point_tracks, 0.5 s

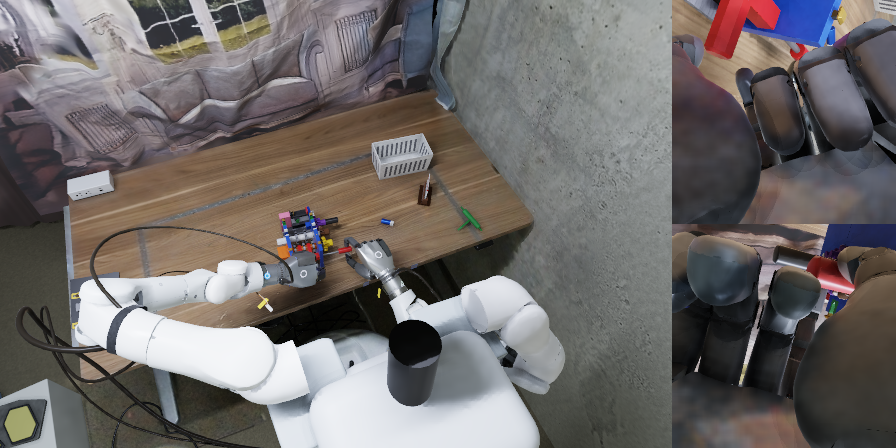R 32 80 1350, -54 -13 83, -4 99 13, 12, tips -44 -155 228, -44 -177 229, -8 -128 156, 13 -124 144, 20 -139 139. L -78 139 1290, 0 -12 99, 96 -29 -4, 30, tips -54 152 225, -52 188 225, -16 144 139, 0 148 130, 17 150 127. Camera 1238, 0 -55 -83
0: (370.4, 257.7, 1.250)
1: (346.8, 244.9, 1.347)
2: (346.3, 255.1, 1.352)
3: (-0.044, -0.155, 0.228)
4: (-0.044, -0.177, 0.229)
5: (-0.008, -0.128, 0.156)
6: (0.013, -0.124, 0.144)
7: (0.020, -0.139, 0.139)
10: (306.6, 281.8, 1.171)
11: (317.6, 269.0, 1.289)
12: (301.3, 273.9, 1.291)
13: (-0.054, 0.152, 0.225)
14: (-0.052, 0.188, 0.225)
15: (-0.016, 0.144, 0.139)
16: (0.000, 0.148, 0.130)
17: (0.017, 0.150, 0.127)

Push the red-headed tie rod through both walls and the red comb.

0: (370.4, 257.7, 1.250)
1: (346.7, 246.8, 1.348)
2: (346.4, 253.2, 1.351)
3: (-0.045, -0.154, 0.229)
10: (306.3, 282.4, 1.171)
11: (317.5, 269.5, 1.289)
12: (300.4, 274.7, 1.291)
13: (-0.053, 0.153, 0.225)
14: (-0.052, 0.188, 0.224)
